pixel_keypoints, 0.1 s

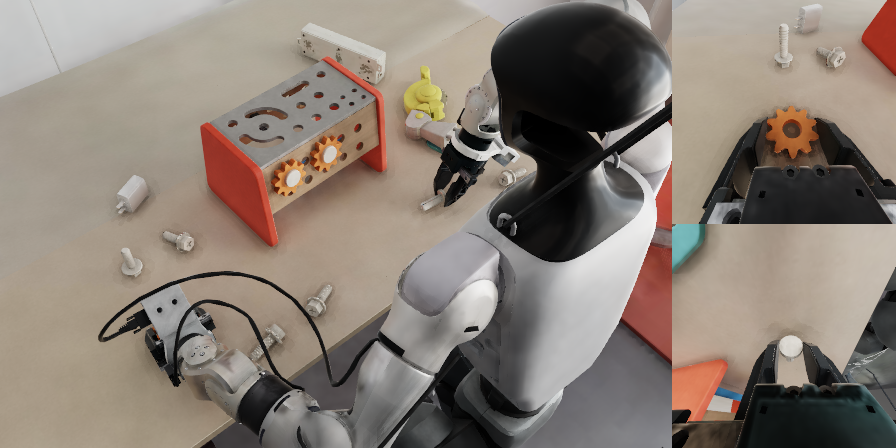R 172 -46 1008, -30 71 64, 42 70 -58, 25. L -228 136 876, -47 -22 86, 83 -44 35, 54. Camera 780, 0 -62 -78

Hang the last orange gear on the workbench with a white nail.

R645339473605428465613445472 L379670480373598478330622481
